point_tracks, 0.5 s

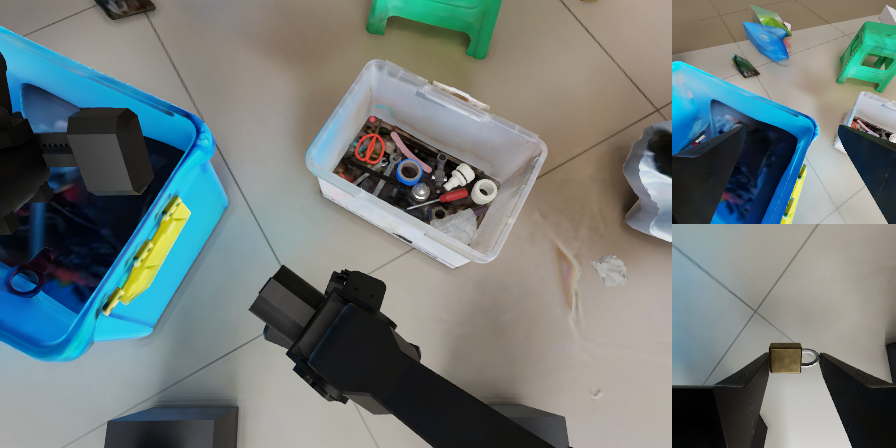R 4 161 594, -4 21 98, 93 37 -4, 40. L -238 -90 378, -1 -55 83, 100 -2 0, 86. Camera 761, 0 -28 -96
0: (344.2, 346.0, 0.477)
1: (318.5, 332.2, 0.595)
2: (359.0, 349.1, 0.593)
10: (-30.3, 187.8, 0.278)
11: (125.7, 121.0, 0.378)
12: (4.7, 122.8, 0.377)

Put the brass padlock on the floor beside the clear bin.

0: (330.5, 380.1, 0.557)
1: (322.7, 368.4, 0.674)
2: (334.6, 373.2, 0.673)
10: (-31.0, 187.9, 0.277)
11: (125.4, 120.9, 0.377)
12: (4.3, 122.7, 0.377)
